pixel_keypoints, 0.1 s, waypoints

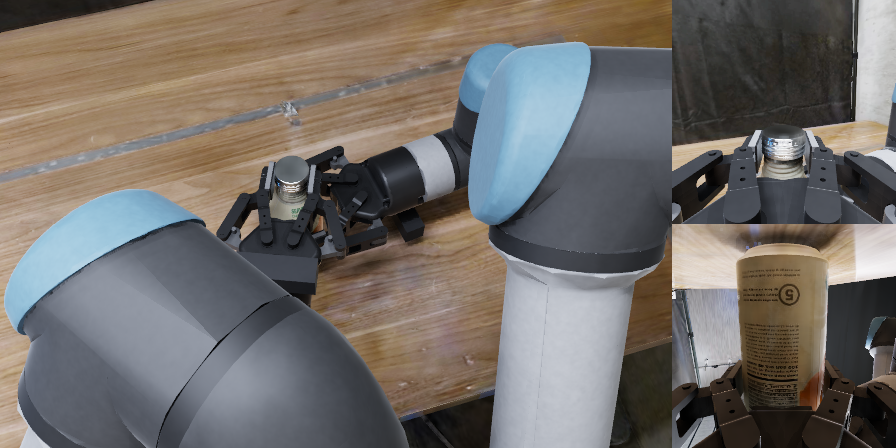R -49 -6 946, -91 35 -21, 40 79 -46, 63. L -48 -46 865, 10 -86 50, 100 9 -5, 35. Camera 916, 0 -50 -87

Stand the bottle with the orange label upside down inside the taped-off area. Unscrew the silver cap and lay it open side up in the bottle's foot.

R551440500452471491466513511 L401612465443462466424457465
